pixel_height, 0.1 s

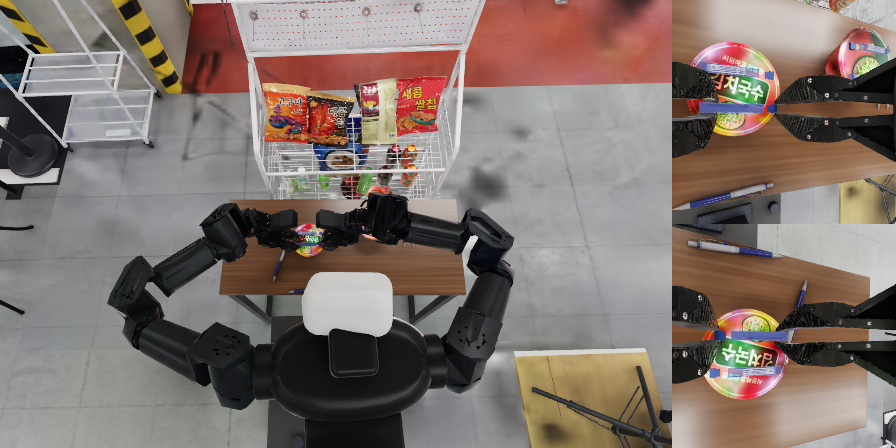R -48 1241 398, -53 85 -2, -3 0 100, 10. L -135 1239 396, 50 87 1, 2 0 -100, 10. Camera 1354, -1 94 35, 100 1 0

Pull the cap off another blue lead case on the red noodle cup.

R325243113500500500490 L297244114500500500490
